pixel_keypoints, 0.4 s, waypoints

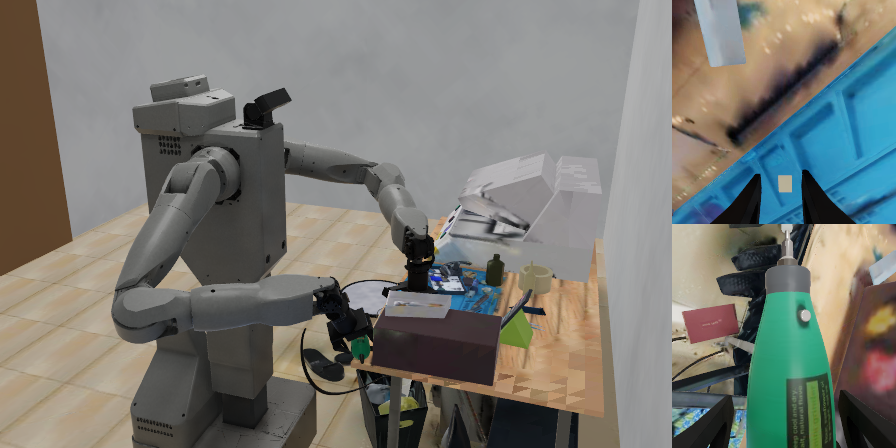R 61 312 1655, 38 68 63, 91 -41 -11, 66. L 228 261 1807, 0 94 33, -45 -29 84, 25. Base. Head 0 57. Camera 882, 0 -94 -34

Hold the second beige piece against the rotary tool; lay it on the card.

R507638499512686498536670499 L581579499576634497582641502 B500500500
